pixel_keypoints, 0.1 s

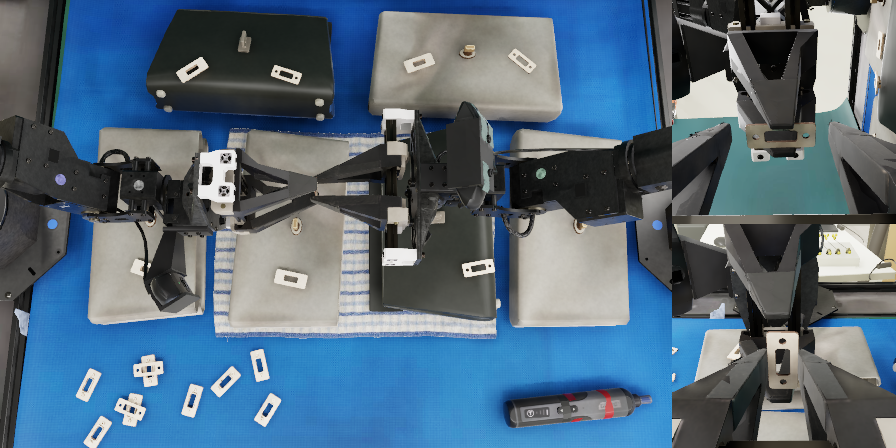R -14 -35 594, -100 -1 3, 1 -98 21, 14. L -30 -29 595, 100 2 1, -1 20 98, 52. Camera 778, -1 -21 -98

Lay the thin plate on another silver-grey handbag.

R615441490495459510496431505 L330461491450485507449459501
